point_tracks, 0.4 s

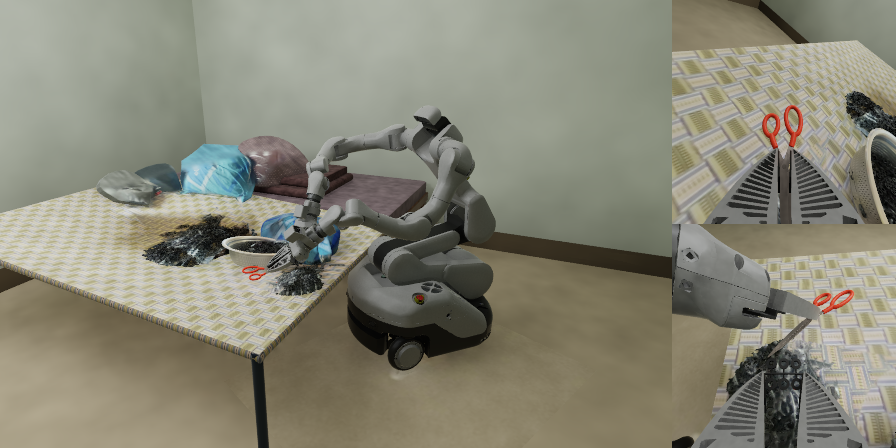R -158 137 1770, -26 94 -21, -90 -15 41, 47. L -249 167 1688, -77 57 28, -28 -70 66, 14. Camera 841, 0 -94 -34
0: (304.9, 229.9, 1.795)
1: (303.9, 259.7, 1.756)
2: (289.5, 256.5, 1.784)
10: (294.6, 250.1, 1.655)
11: (270.4, 264.2, 1.699)
12: (272.0, 270.9, 1.677)

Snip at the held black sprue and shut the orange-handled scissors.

0: (305.6, 231.3, 1.803)
1: (304.1, 261.0, 1.772)
2: (292.2, 258.4, 1.797)
10: (296.1, 258.8, 1.626)
11: (272.7, 276.3, 1.663)
12: (273.1, 279.7, 1.647)
